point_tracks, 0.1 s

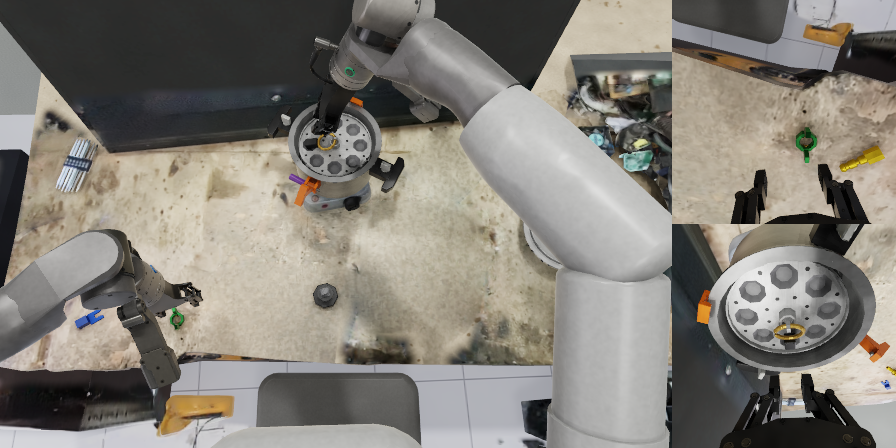R -27 -160 752, -34 28 90, -8 94 -32, 21. L -263 137 797, 2 34 94, -95 30 -9, 50. Camera 849, 0 -34 -94
0: (347.0, 79.8, 0.645)
1: (320.2, 110.6, 0.759)
2: (317.9, 133.2, 0.746)
10: (150.1, 291.4, 0.684)
11: (156.9, 312.8, 0.793)
12: (198.1, 299.7, 0.800)

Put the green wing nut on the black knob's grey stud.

0: (347.1, 79.4, 0.645)
1: (320.2, 110.3, 0.759)
2: (317.9, 133.0, 0.746)
10: (141.6, 300.7, 0.685)
11: (148.9, 319.6, 0.795)
12: (190.2, 309.0, 0.801)
